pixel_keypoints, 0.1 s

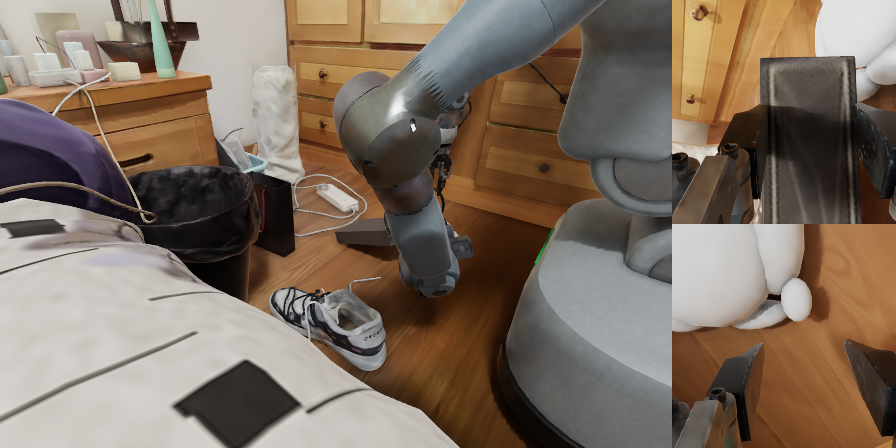R 313 -108 1118, 0 87 50, -38 -46 80, 47. L 209 7 938, 9 -27 96, 28 93 23, 40. Camera 580, 0 -87 -49

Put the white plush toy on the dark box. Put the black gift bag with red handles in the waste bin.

R603395500603455504592445497 L584524500578509495577499505
